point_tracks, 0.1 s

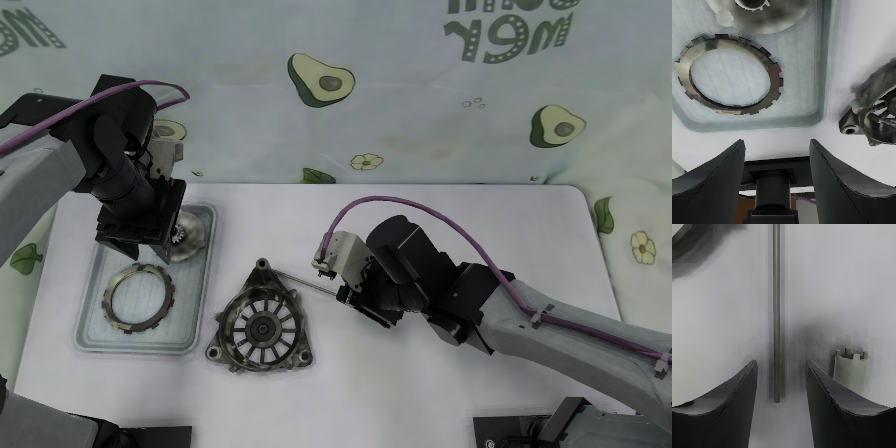R 42 115 698, -58 9 81, 37 -86 36, 33. L -265 39 639, 1 41 91, 99 11 -6, 44. Camera 728, 0 -38 -92
0: (418.8, 300.6, 0.601)
1: (356.9, 312.8, 0.689)
2: (368.5, 282.0, 0.708)
10: (112.8, 215.1, 0.530)
11: (173.2, 253.7, 0.638)
12: (129.8, 248.5, 0.641)

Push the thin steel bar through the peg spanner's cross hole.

0: (419.0, 300.5, 0.600)
1: (356.6, 312.2, 0.687)
2: (368.0, 281.8, 0.706)
10: (117.9, 209.5, 0.530)
11: (177.3, 247.6, 0.638)
12: (133.3, 242.7, 0.641)
